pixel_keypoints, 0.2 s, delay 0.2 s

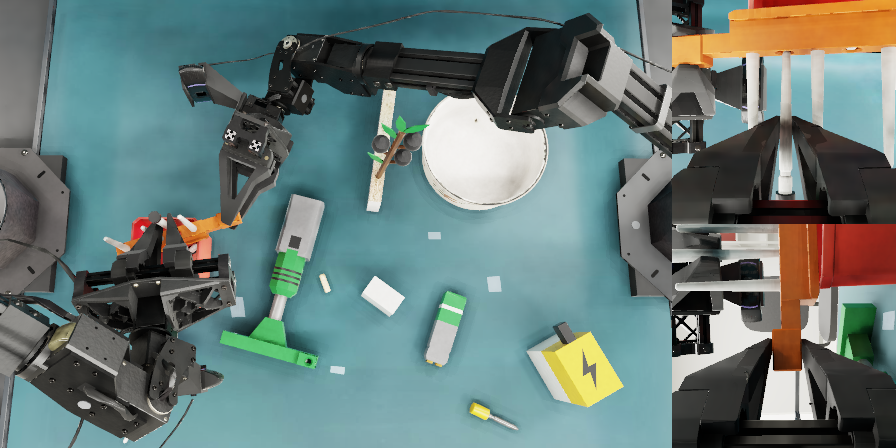R -127 -16 700, -40 91 -15, 0 17 99, 18. L -186 6 640, -12 -73 67, -99 12 -4, 5. Camera 791, 0 -20 -98

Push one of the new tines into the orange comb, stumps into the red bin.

R435348500392477510396482491 L304653475306513479325509478
